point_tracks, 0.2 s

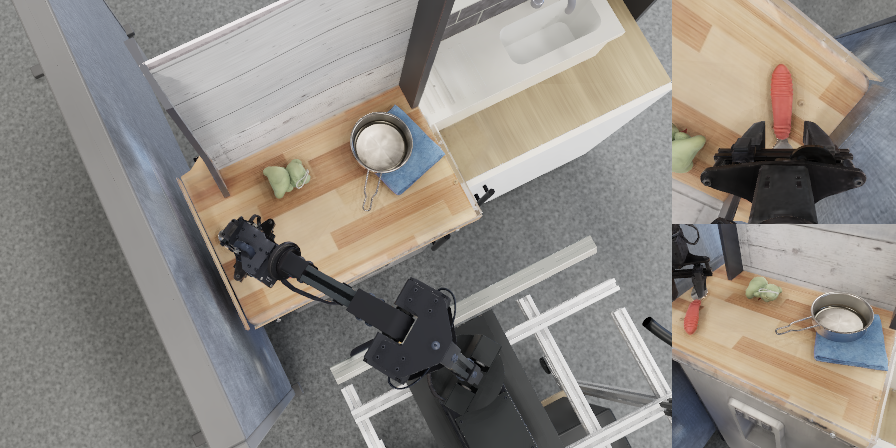R -117 46 1013, 0 17 98, -49 86 -15, 41. Camera 1053, 0 -17 -99
0: (248.4, 243.1, 0.895)
1: (268.8, 237.1, 1.018)
2: (248.1, 272.2, 1.008)

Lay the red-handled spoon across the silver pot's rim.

0: (248.9, 243.5, 0.901)
1: (269.4, 237.5, 1.024)
2: (248.4, 272.9, 1.015)
